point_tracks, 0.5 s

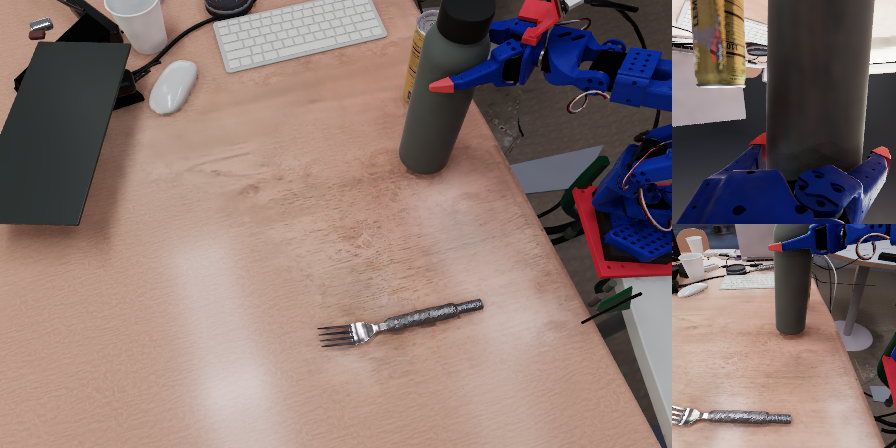R 138 -208 562, -83 -37 42, -53 75 -38, 79. Camera 605, 0 -45 -89
0: (565.9, 65.2, 0.511)
1: (475.9, 14.9, 0.581)
2: (437.8, 68.2, 0.543)

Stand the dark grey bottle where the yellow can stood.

0: (556.2, 80.9, 0.534)
1: (463.5, 41.1, 0.596)
2: (441.7, 71.9, 0.574)
